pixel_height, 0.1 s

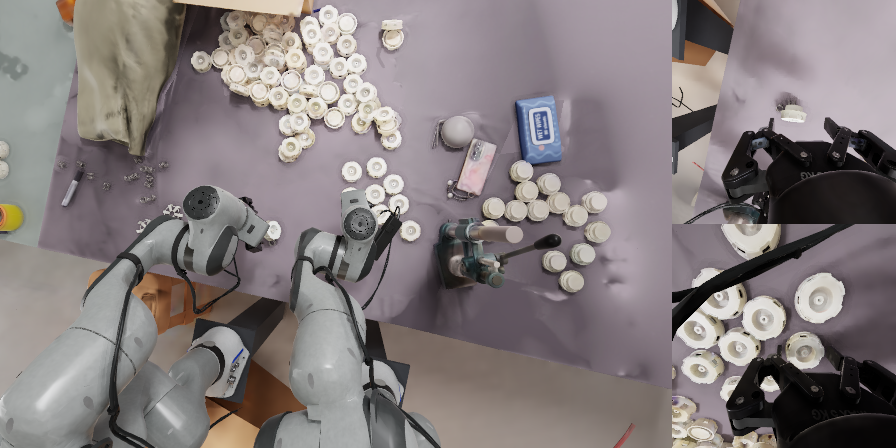R -1 1012 14, -3 100 2, -57 0 -82, 77. L -286 919 -4, 1 99 -14, -25 14 96, 87. Camera 1025, -6 100 1, 100 6 0

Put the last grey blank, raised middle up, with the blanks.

R355222013500500500501 L263228102499513497501
